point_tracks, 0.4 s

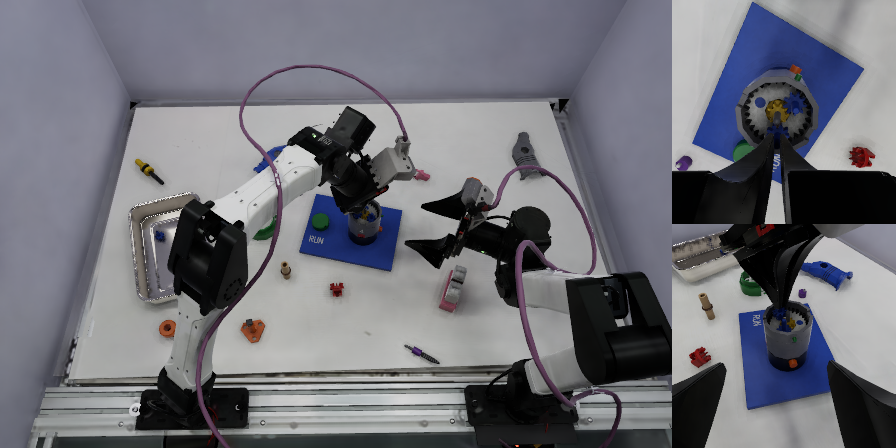R 163 0 935, -91 -37 21, 42 -79 45, 85. L 49 -35 990, 50 29 82, 29 83 -47, 6. Camera 969, 1 -50 -87
0: (481.0, 247.2, 0.910)
1: (411.0, 246.0, 0.911)
2: (429.8, 202.8, 0.959)
10: (330.1, 185.9, 0.892)
11: (361.8, 212.0, 0.984)
12: (357.9, 201.7, 0.996)

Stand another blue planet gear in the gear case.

0: (481.0, 247.2, 0.910)
1: (411.0, 246.1, 0.911)
2: (429.9, 202.7, 0.959)
10: (330.3, 187.8, 0.898)
11: (361.1, 212.9, 0.991)
12: (358.1, 204.9, 1.001)
